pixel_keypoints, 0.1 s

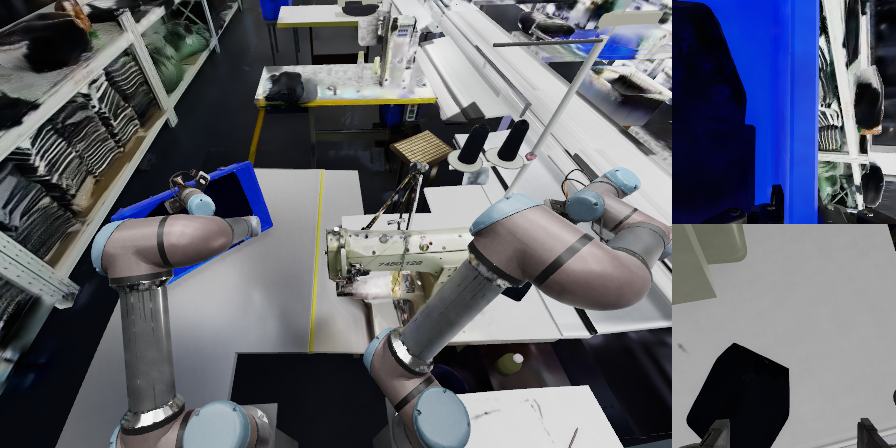R 681 41 1015, -19 51 84, 15 -83 54, 88. L -618 -144 1181, -60 -30 74, -22 -83 -52, 19. Camera 1158, -1 -64 -77

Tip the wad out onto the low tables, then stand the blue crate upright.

R724491500699536503692501497 L363478497352456491355463485
